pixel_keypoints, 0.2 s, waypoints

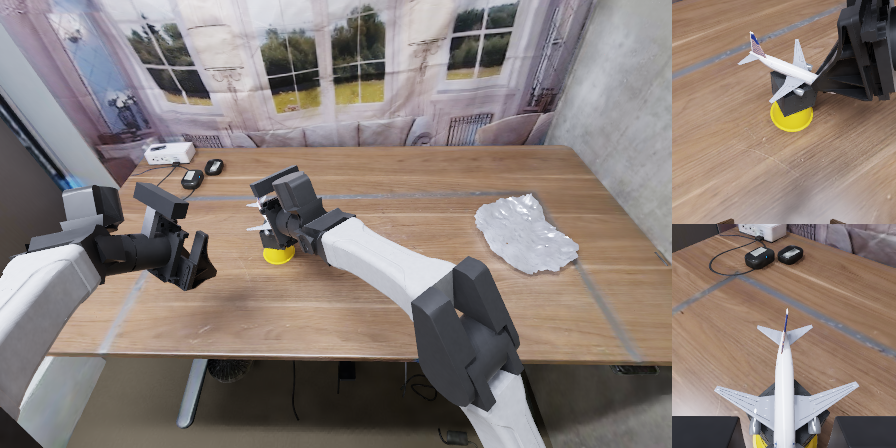R -124 21 723, -53 -13 84, 79 -46 42, 14. L -264 79 611, 42 -3 91, 84 38 -38, 72. Camera 645, -2 -69 -73

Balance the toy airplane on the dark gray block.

R470530504443519508451512500 L301579498380579497346546500
